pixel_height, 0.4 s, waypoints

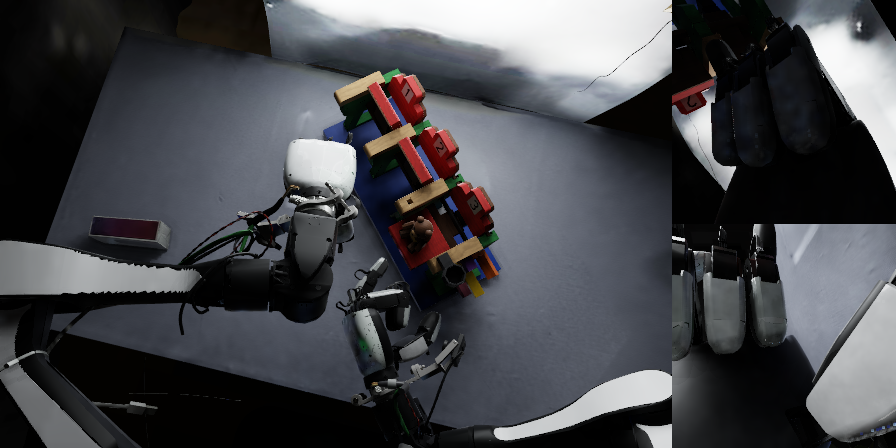R 110 852 106, 33 76 57, 70 21 -68, 89, tips 39 130 73, 43 12 81, 26 78 11, 41 75 -2, 54 74 -18. L 2 790 235, 58 81 3, -1 -3 100, 68, tips 36 -117 78, 38 -23 82, 23 -72 15, 36 -75 1, 52 -72 -12. Camera 985, 0 97 24, 100 0 0

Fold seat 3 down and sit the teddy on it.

R406291141502497501505t500499500i500501500m500500500 L316198193500490501512t499498500i500502500
